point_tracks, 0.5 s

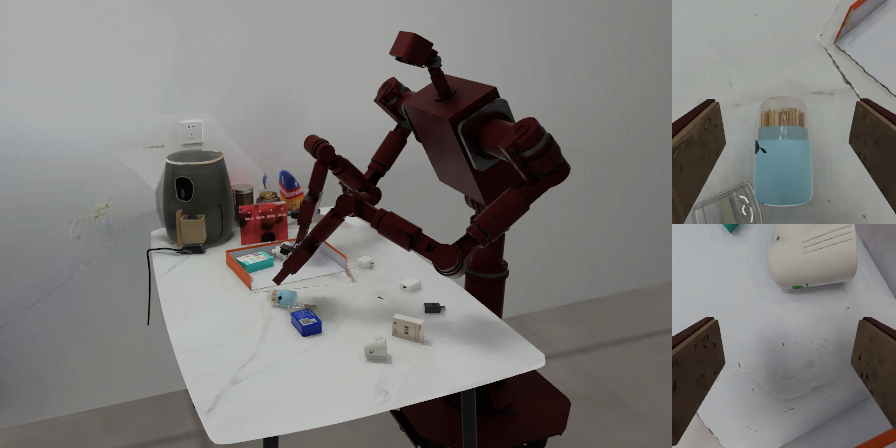R -108 41 2088, -27 91 31, 13 -28 95, 58. L -147 139 1806, -62 67 41, 25 -33 91, 58. Camera 841, 0 -94 -34
0: (311.6, 202.0, 2.051)
1: (299.6, 240.8, 2.051)
2: (303.9, 233.4, 2.125)
10: (308.7, 246.1, 1.757)
11: (286.7, 269.0, 1.842)
12: (277.5, 280.6, 1.771)

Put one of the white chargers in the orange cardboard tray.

0: (338.6, 206.6, 2.029)
1: (328.5, 246.2, 2.033)
2: (339.0, 239.9, 2.100)
10: (308.7, 246.1, 1.757)
11: (286.7, 269.0, 1.842)
12: (277.5, 280.5, 1.771)
